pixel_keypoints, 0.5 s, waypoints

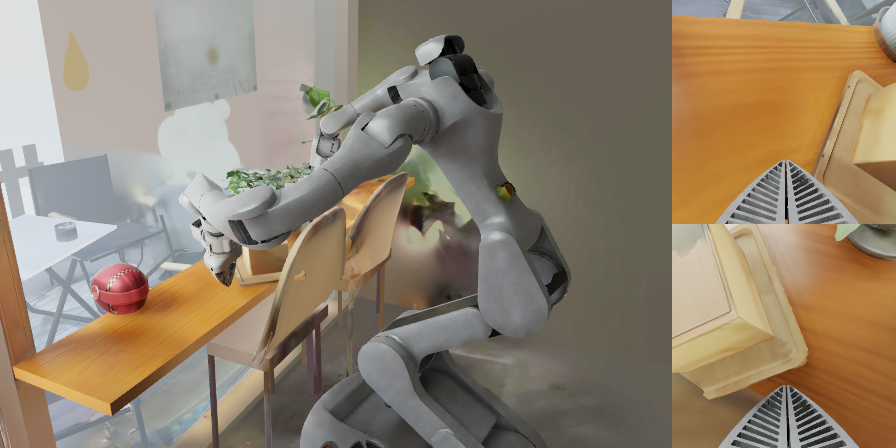R -113 79 1813, -23 96 15, 4 -14 99, 0. L -309 164 1590, -5 64 77, 64 -57 52, 0. Base. Camera 728, 0 -94 -34

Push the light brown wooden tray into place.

R474484501465538501465537501 L388548504395583503390589503 B500500500
